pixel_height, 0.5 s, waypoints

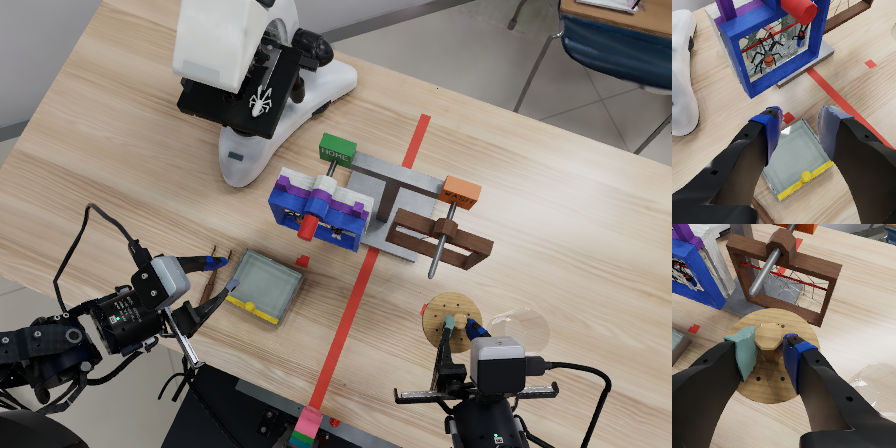R 142 584 41, -5 51 86, 100 3 4, 17. L -131 611 105, 77 42 48, 53 1 -85, 24. Camera 820, 0 96 26, 100 0 0

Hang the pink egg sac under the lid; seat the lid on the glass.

R555327223499499495483 L229275209499500500501
